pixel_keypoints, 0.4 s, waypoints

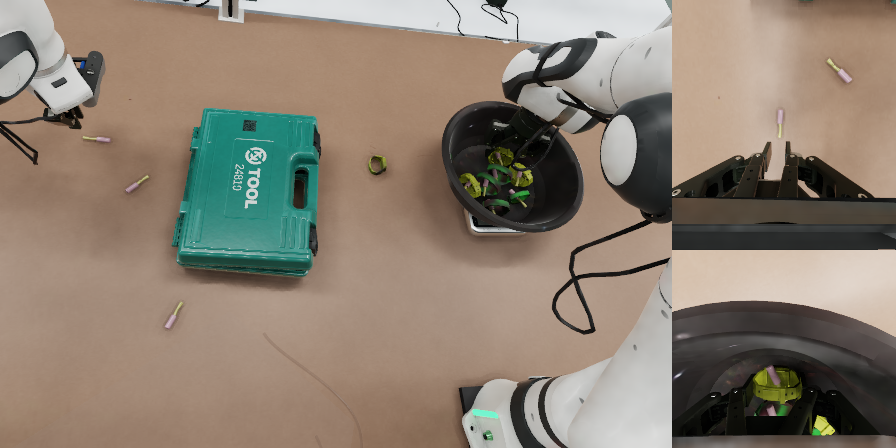R 393 -163 1068, -19 43 88, 97 24 9, 61. L -505 -204 863, -19 42 89, 4 91 -42, 23. Camera 851, 20 -42 -89

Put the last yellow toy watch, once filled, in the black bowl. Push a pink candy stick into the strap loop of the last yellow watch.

R692351500644390500682405501 L217279506237360504242329507
